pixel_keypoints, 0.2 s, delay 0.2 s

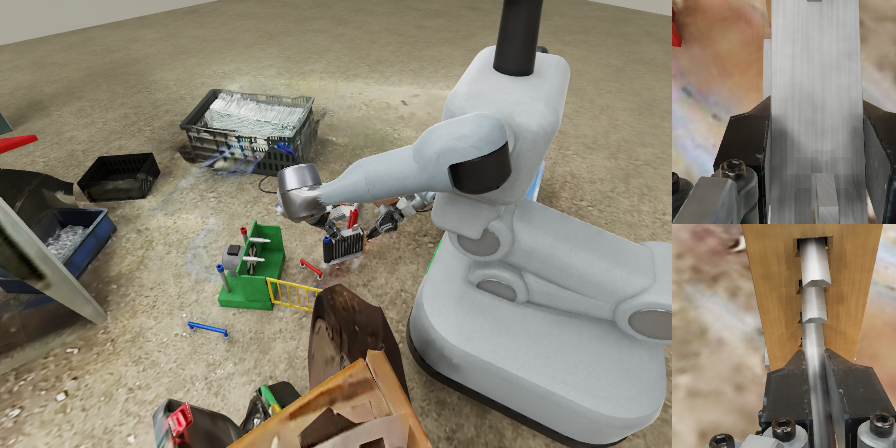R 127 52 1390, -76 62 19, -37 -66 65, 9. L 27 50 1332, 53 42 73, 37 66 -65, 29. Camera 1090, 0 -70 -71

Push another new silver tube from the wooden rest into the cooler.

R553493498532528493527515502 L489500499508523506506517492
